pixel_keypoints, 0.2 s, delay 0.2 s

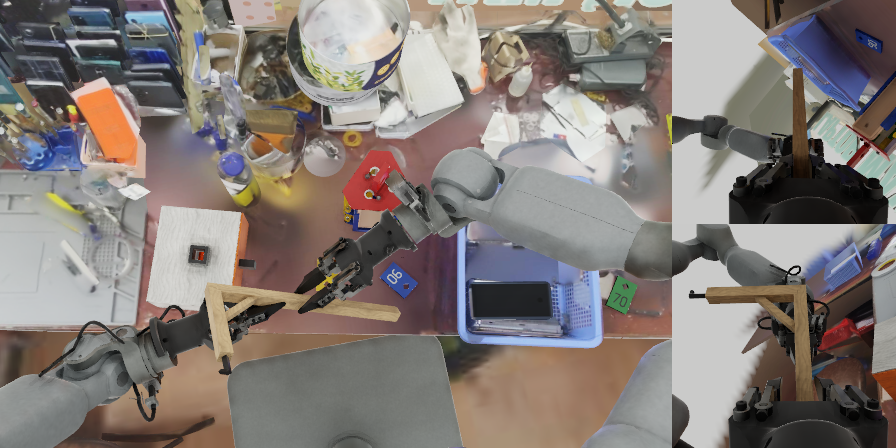R -52 117 994, -79 60 11, -28 -53 80, 39. L -89 118 990, 94 -32 10, -27 -53 80, 18. Camera 1228, 0 -25 -97

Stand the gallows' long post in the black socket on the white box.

R547520497493614496480569506 L367655497441609490444622504
